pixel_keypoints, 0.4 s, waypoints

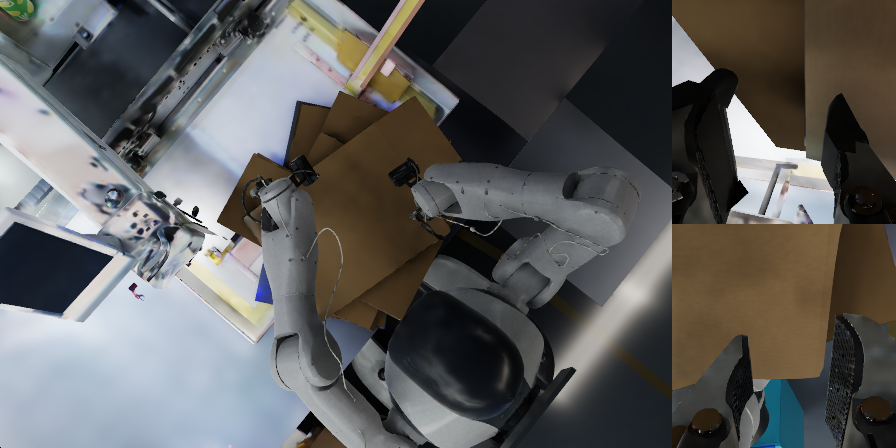R 236 -33 1415, 8 15 99, 82 -58 3, 32. L -170 -65 1409, -28 -12 95, 55 79 26, 32. Camera 1540, 0 -5 -100

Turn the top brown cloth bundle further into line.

R598467519584492517603471517 L441469518440477517426448516
